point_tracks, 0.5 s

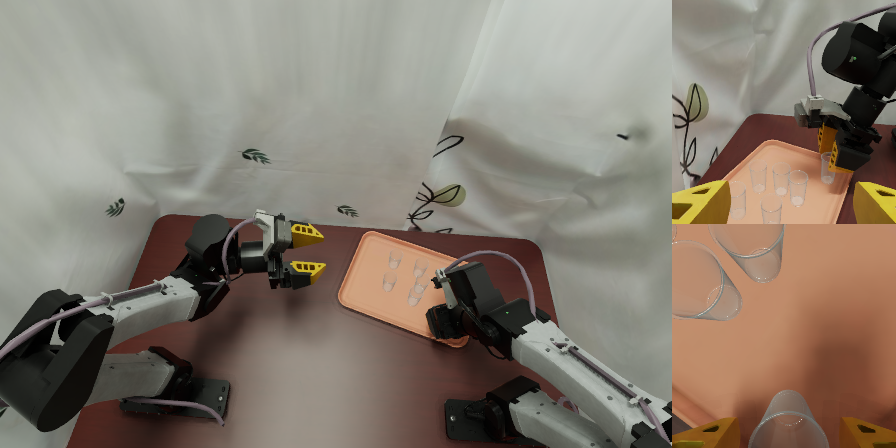R 231 191 853, -11 16 98, 96 -24 15, 43. L -32 51 732, 100 -7 7, 10 82 -56, 53. Camera 871, 2 -55 -83
0: (472.2, 319.8, 0.735)
1: (432.9, 319.7, 0.848)
2: (460.6, 311.6, 0.857)
10: (250.3, 257.3, 0.723)
11: (319.4, 270.5, 0.712)
12: (316.5, 235.4, 0.753)

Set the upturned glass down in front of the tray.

0: (472.2, 321.0, 0.737)
1: (435.8, 320.5, 0.850)
2: (457.0, 314.6, 0.858)
10: (250.3, 257.3, 0.723)
11: (319.4, 270.3, 0.712)
12: (316.5, 235.7, 0.753)
